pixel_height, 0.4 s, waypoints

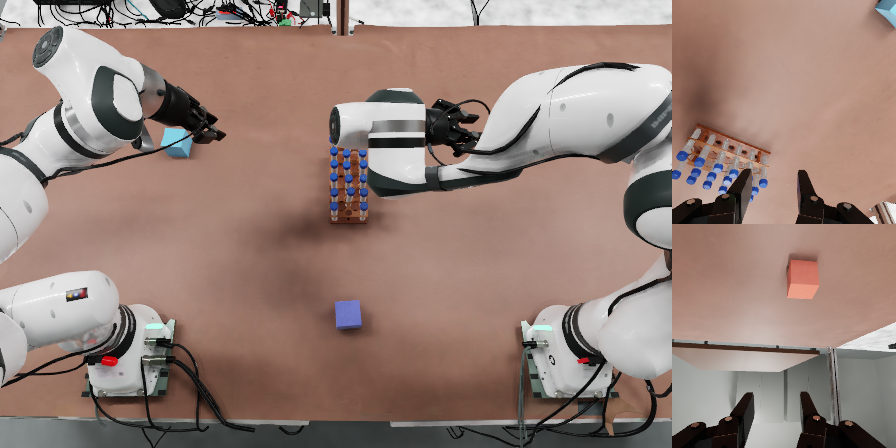R 302 760 505, 88 40 26, -29 1 96, 42. L -274 756 506, 39 90 22, -48 0 88, 41. Camera 1045, -1 94 35, 100 1 0

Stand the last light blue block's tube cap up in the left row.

R477128284500500501499 L216129286499500500501
